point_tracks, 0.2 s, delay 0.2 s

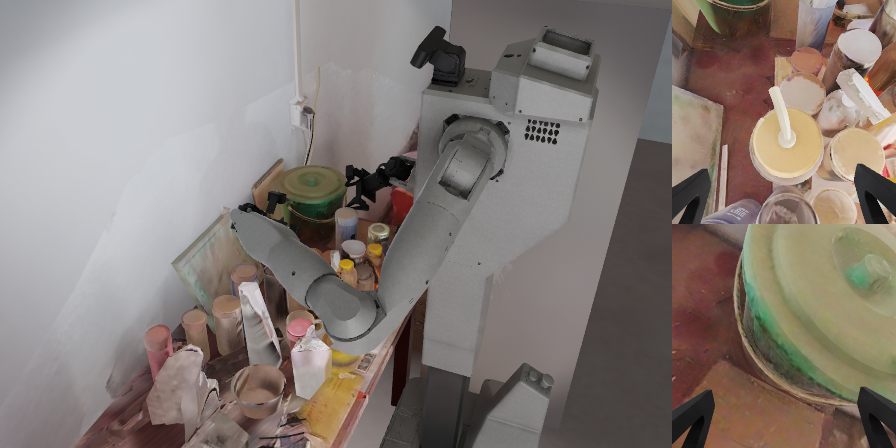R 41 -92 2235, -73 36 58, 3 -83 56, 90. L -155 34 1835, 29 21 94, 91 24 -33, 90. Camera 1373, 0 -83 -56
0: (376.5, 181.4, 2.166)
1: (348.2, 209.6, 2.205)
2: (348.8, 182.7, 2.266)
10: (261.4, 227.4, 1.723)
11: (296.8, 241.4, 1.817)
12: (260.8, 231.6, 1.854)

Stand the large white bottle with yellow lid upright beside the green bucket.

0: (376.5, 181.4, 2.166)
1: (348.2, 209.6, 2.205)
2: (348.8, 182.8, 2.266)
10: (268.6, 238.2, 1.768)
11: (302.8, 251.1, 1.862)
12: (267.6, 241.6, 1.899)
